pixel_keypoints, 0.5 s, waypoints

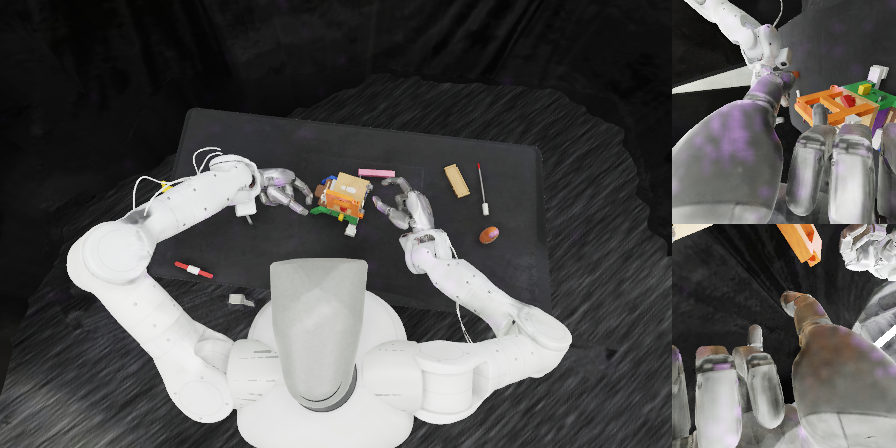R 123 -87 1139, -82 -41 41, -49 86 -12, 38, tips -48 -72 200, -45 -118 200, -24 -78 98, -3 -82 92, 18 -87 80. L -79 -44 1082, 63 69 36, 11 -54 83, 36, tips -47 71 198, -46 115 198, -25 75 101, -5 78 96, 15 80 86. Camera 1288, -1 -30 -96

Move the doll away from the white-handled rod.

R596478509565436514553465513t499501500i499499500r500500500 L438424500472466503468484497t500500500i500499500l500500500
